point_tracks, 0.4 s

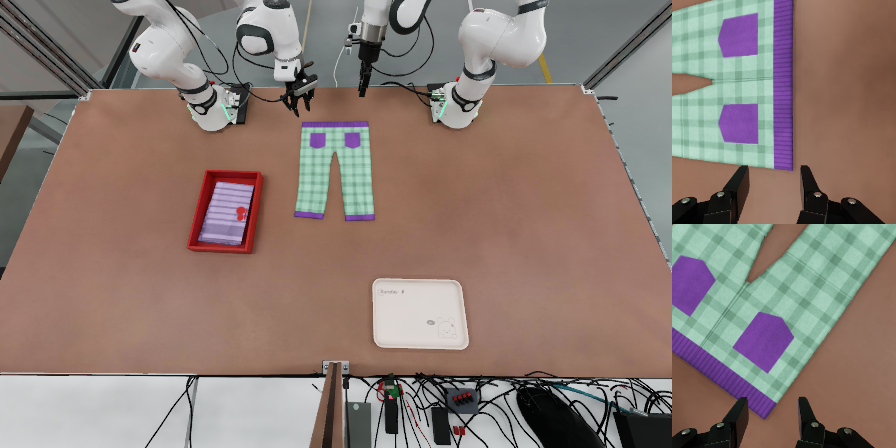R -132 -440 1012, 8 45 89, -80 56 -21, 46. L 102 -527 1034, -12 63 76, 0 -77 64, 46. Camera 939, -2 -33 -94
0: (295.5, 81.8, 0.905)
1: (309.1, 106.8, 1.019)
2: (295.0, 114.6, 1.005)
10: (368.2, 57.3, 0.943)
11: (361.2, 87.6, 1.055)
12: (362.3, 95.0, 1.013)

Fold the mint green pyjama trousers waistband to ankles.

0: (294.0, 108.3, 0.927)
1: (307.2, 130.6, 1.040)
2: (290.8, 131.2, 1.040)
10: (368.2, 57.3, 0.942)
11: (361.2, 87.6, 1.055)
12: (362.3, 95.0, 1.013)
